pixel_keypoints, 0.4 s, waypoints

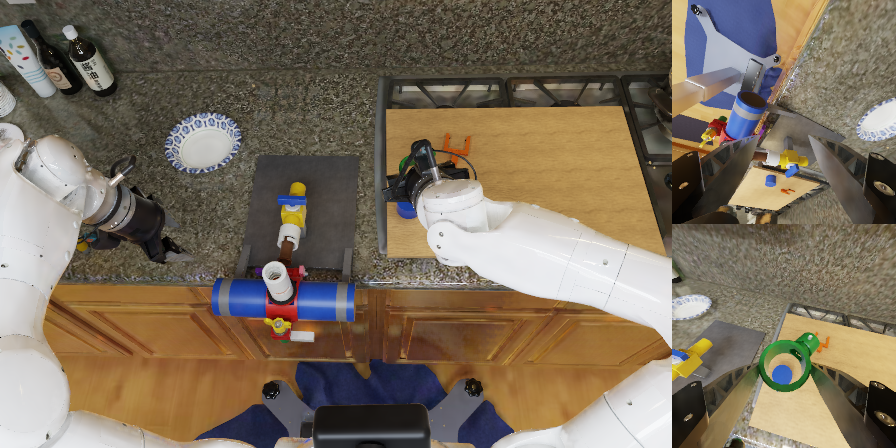R 146 -95 949, -5 -32 95, 97 -24 -4, 55. L -281 30 954, 35 32 88, -44 -78 45, 65. Camera 1031, -7 -48 -87

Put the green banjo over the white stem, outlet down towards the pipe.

R573466472547445473565436477 L307492501344498500357549502
